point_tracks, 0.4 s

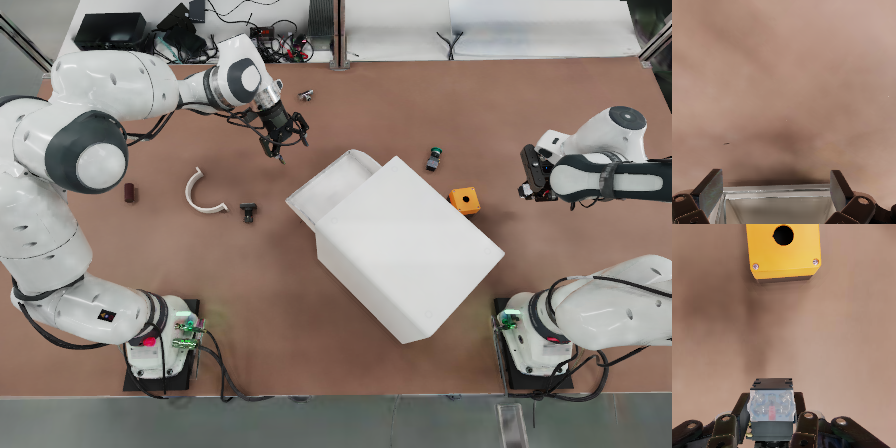R 574 -100 997, -3 32 95, -8 -94 32, 36. L -123 -213 1028, 35 65 68, 73 -64 24, 85. Camera 1029, -1 -36 -93
0: (554.9, 171.3, 0.883)
1: (531.5, 199.0, 0.988)
2: (526.5, 181.8, 1.006)
10: (277.6, 120.9, 0.947)
11: (308.7, 144.4, 1.041)
12: (282.8, 164.6, 1.016)

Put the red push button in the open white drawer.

0: (514.8, 140.3, 0.855)
1: (494.4, 167.6, 0.964)
2: (493.9, 161.6, 0.971)
10: (277.5, 120.9, 0.947)
11: (308.7, 144.4, 1.041)
12: (282.8, 164.7, 1.016)
